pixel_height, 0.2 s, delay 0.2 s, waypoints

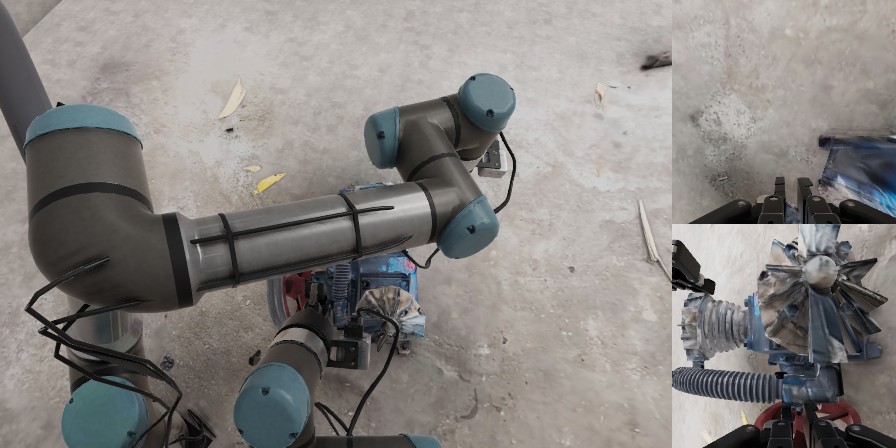R -20 766 349, 15 70 70, -3 71 -70, 13. L 162 775 563, -12 98 18, -5 17 -98, 13. Camera 1011, 0 83 55, 100 0 0

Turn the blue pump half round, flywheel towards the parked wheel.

R333313243499488500499 L417198234500487500499
